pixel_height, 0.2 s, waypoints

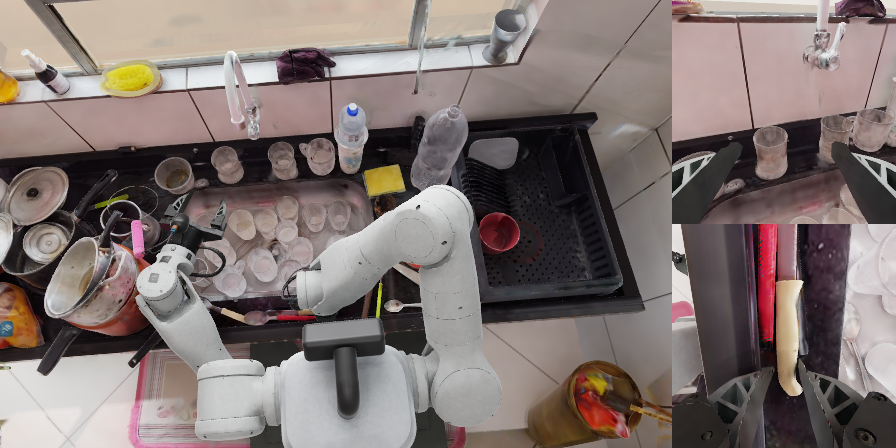R -43 1164 201, 1 100 0, -7 0 100, 28. L -329 987 445, 19 26 95, 98 1 -20, 82. Camera 1182, -1 94 35, 100 1 0

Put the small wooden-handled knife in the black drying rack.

R326310017500500500472
